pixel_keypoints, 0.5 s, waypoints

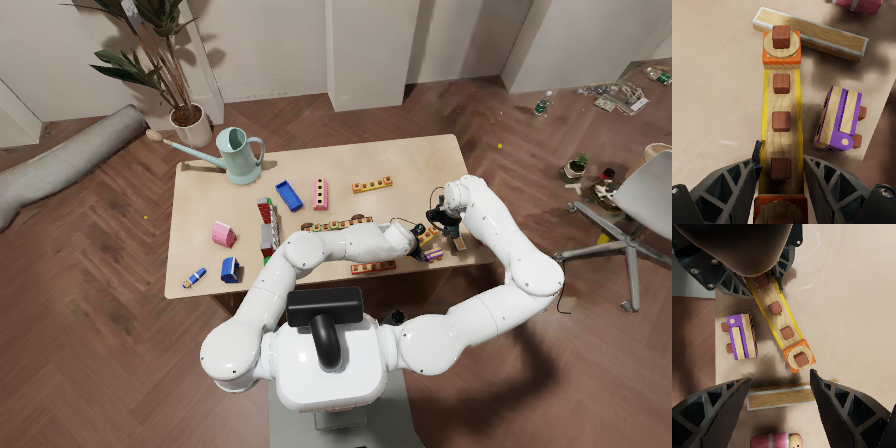R 360 7 1290, -1 39 92, -19 -90 38, 45. L 273 78 1360, 42 13 90, 60 70 -38, 31. Camera 1304, -2 -46 -89

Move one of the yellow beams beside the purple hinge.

R616481500609518499602488502 L568534516579540519575534510
